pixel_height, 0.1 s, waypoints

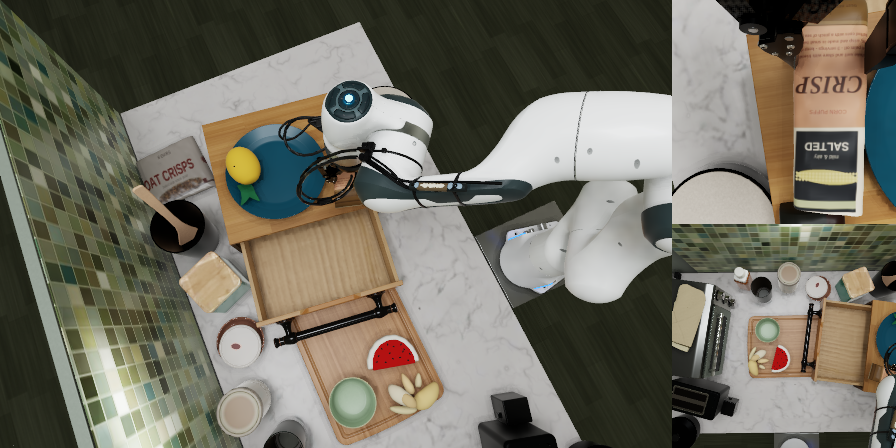R 30 936 327, -1 100 1, -100 -1 -9, 55. Camera 1127, 1 97 23, 100 -1 0

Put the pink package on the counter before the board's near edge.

R348180197499502500460
